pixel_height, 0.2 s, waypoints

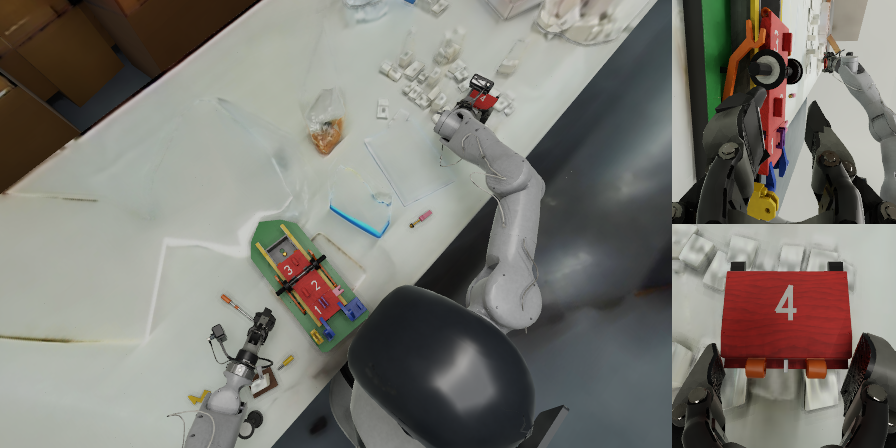R 494 1079 765, 55 49 67, 80 -8 -60, 93. L -197 1052 59, 32 24 92, 16 -97 20, 27. Camera 1186, 0 95 30, 100 0 0

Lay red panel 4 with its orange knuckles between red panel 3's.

R447091146513464481460 L256323183522501554502
